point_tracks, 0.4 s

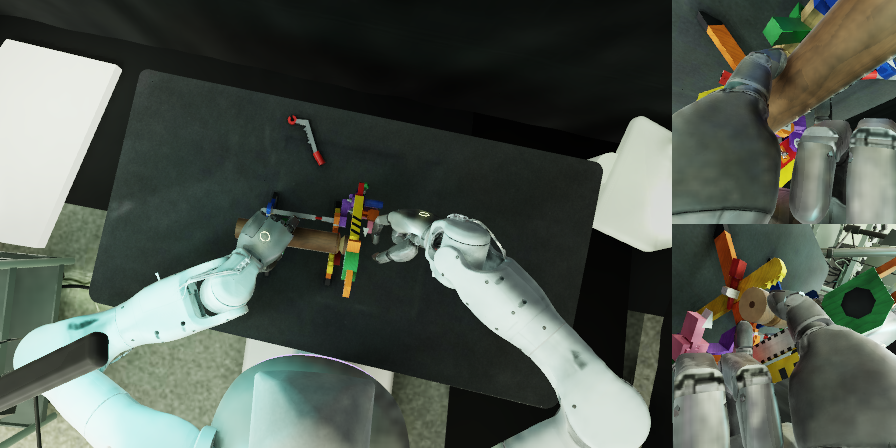R 84 51 1079, -52 49 70, -4 80 -59, 26, tips -49 -79 198, -45 -111 198, -27 -79 96, -7 -82 91, 12 -87 82. L -115 25 1126, 1 -9 100, 33 -94 -9, 42, tips -53 70 196, -54 125 197, -26 78 96, -7 82 92, 11 86 82. Camera 1287, 0 -4 -100
0: (413.2, 219.7, 0.995)
1: (376.9, 239.5, 1.093)
2: (376.9, 258.0, 1.066)
3: (-0.049, -0.079, 0.198)
4: (-0.045, -0.111, 0.198)
5: (-0.027, -0.079, 0.096)
6: (-0.007, -0.082, 0.091)
7: (0.012, -0.087, 0.082)
10: (275.3, 242.9, 1.006)
11: (286.8, 222.3, 1.123)
12: (277.5, 249.4, 1.128)
13: (-0.053, 0.070, 0.196)
14: (-0.054, 0.125, 0.197)
15: (-0.026, 0.078, 0.096)
16: (-0.007, 0.082, 0.092)
17: (0.011, 0.086, 0.082)

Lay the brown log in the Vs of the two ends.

0: (413.2, 219.6, 0.995)
1: (376.8, 238.9, 1.093)
2: (376.9, 258.4, 1.065)
10: (279.5, 243.7, 1.012)
11: (287.3, 232.3, 1.130)
12: (284.3, 241.0, 1.132)
15: (-0.026, 0.078, 0.097)
